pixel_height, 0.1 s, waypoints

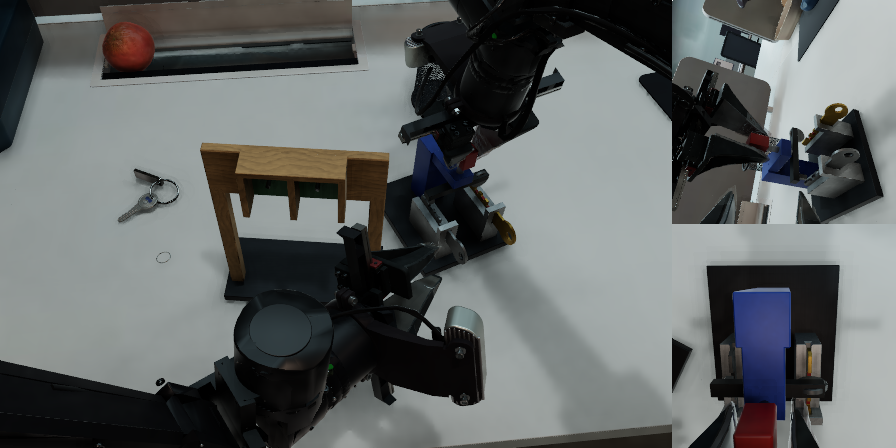R 132 484 457, -7 98 19, 91 -1 41, 31. L 77 460 300, 67 15 73, 16 92 -34, 31. Camera 611, 0 80 60, 100 0 0

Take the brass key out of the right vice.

R480172132516500507501 L427269151500499499501
